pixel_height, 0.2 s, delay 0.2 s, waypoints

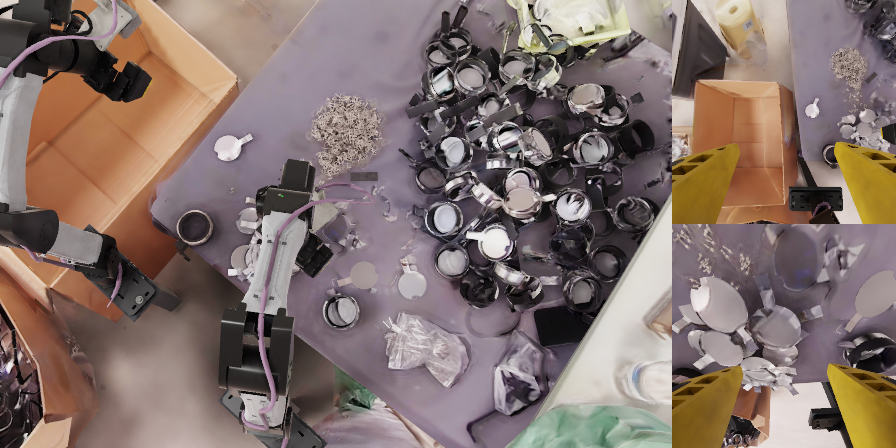R -74 1159 246, -1 100 -5, 77 -3 -64, 86. L -352 923 509, 32 88 35, 77 -2 -64, 94. Camera 1240, 0 97 25, 100 0 0

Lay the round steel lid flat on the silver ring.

R327259080504493500491 L121063316500500500501
